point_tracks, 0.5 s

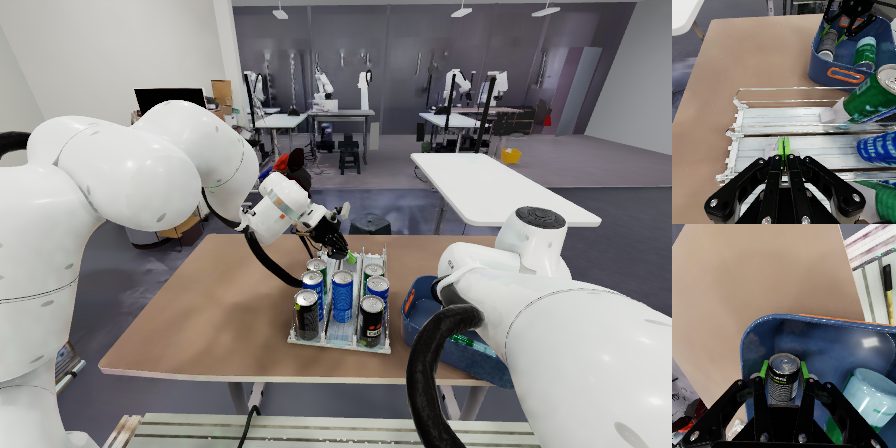R 374 231 678, 15 71 69, -42 67 -61, 53. L 47 109 858, 70 67 24, -14 46 -88, 1. Camera 569, -1 -88 -47
0: (501.4, 291.8, 0.596)
1: (489.7, 305.6, 0.701)
2: (487.2, 331.8, 0.656)
10: (323.7, 233.5, 0.829)
11: (350.8, 261.1, 0.849)
12: (351.4, 257.3, 0.867)

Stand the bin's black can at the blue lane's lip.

0: (501.9, 289.4, 0.590)
1: (488.2, 318.2, 0.671)
2: (487.6, 329.2, 0.648)
10: (323.7, 233.5, 0.829)
11: (350.8, 261.1, 0.849)
12: (351.4, 257.4, 0.867)
